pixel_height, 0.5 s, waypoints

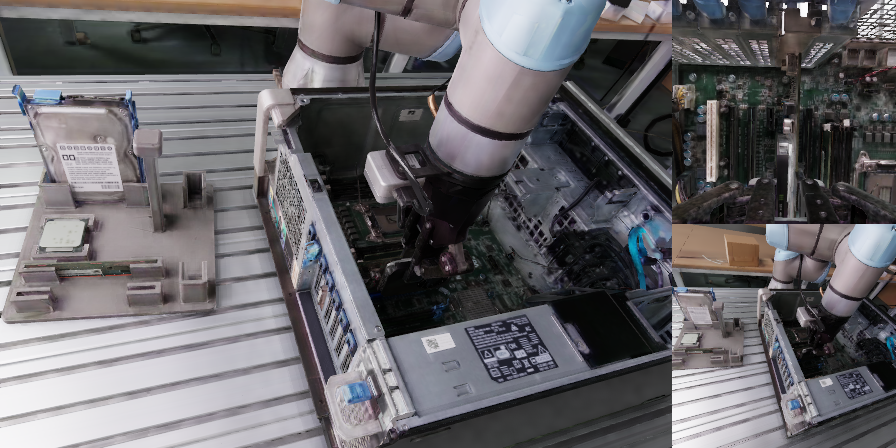R 162 414 332, 0 100 1, -31 -1 95, 16. Camera 502, 13 73 67, 98 -18 0

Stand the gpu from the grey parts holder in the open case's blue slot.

R410267085500500500485
